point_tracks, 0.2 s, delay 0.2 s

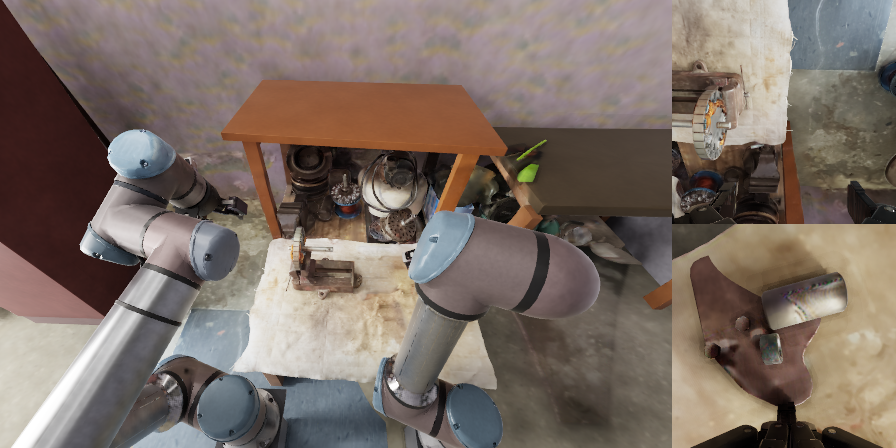R 330 212 1022, -1 70 72, -54 60 -59, 0. L -289 -22 687, 0 26 97, -100 -1 1, 87. Camera 895, -1 -70 -71
0: (430.3, 260.7, 0.936)
1: (423.0, 277.5, 1.028)
2: (421.1, 281.3, 1.016)
10: (201.0, 199.1, 0.571)
11: (203.1, 215.2, 0.687)
12: (244.7, 215.6, 0.687)

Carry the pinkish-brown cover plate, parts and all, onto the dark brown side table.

0: (431.6, 261.4, 0.934)
1: (424.2, 278.1, 1.026)
2: (422.3, 282.0, 1.014)
